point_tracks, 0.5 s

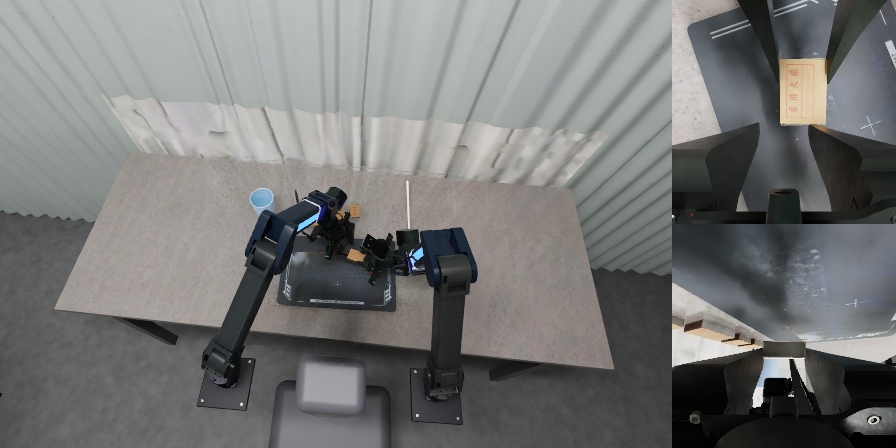R 83 106 1176, -72 2 69, -40 80 -44, 37. L 41 79 1197, 42 58 69, -39 81 -44, 41. Camera 1161, 0 -48 -88
0: (393.7, 259.5, 1.093)
1: (365.5, 250.2, 1.188)
2: (358.8, 265.3, 1.164)
10: (332.6, 226.9, 1.114)
11: (345.0, 256.5, 1.183)
12: (352.2, 240.6, 1.210)

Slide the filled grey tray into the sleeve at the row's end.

0: (393.7, 259.5, 1.093)
1: (364.8, 251.6, 1.186)
2: (359.5, 263.8, 1.166)
10: (312.7, 224.5, 1.108)
11: (326.5, 254.2, 1.178)
12: (334.1, 238.3, 1.205)
